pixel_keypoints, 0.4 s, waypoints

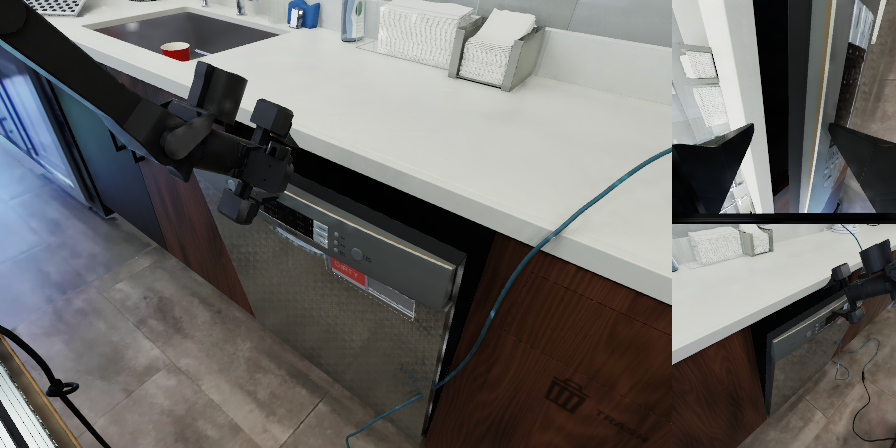R -91 -90 682, 49 6 87, -39 91 16, 86. Camera 332, 1 -78 -63

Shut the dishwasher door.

R404390517466360505446448517
